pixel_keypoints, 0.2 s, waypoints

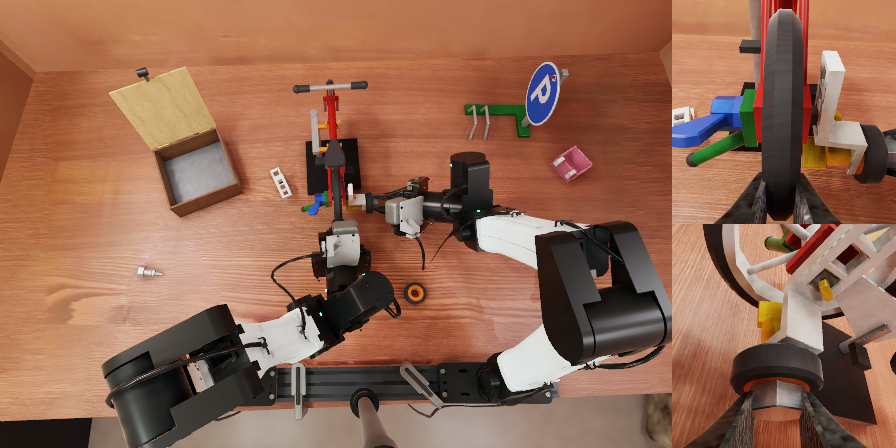R 89 -43 760, -87 -10 49, -6 -95 -31, 24. L 6 4 711, -5 -83 56, 100 -6 0, 15. Camera 786, -2 -32 -95

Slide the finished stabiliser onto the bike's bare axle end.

R600475499541478495541460504 L507591500510502500496504500
